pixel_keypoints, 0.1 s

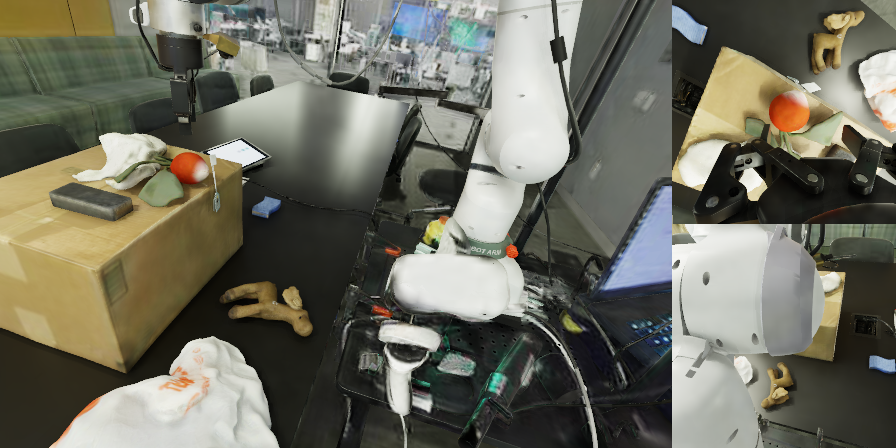R -298 -193 660, -13 84 52, 26 53 -80, 88. Camera 629, 14 -84 -53

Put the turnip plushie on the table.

R344264511352348510349373514
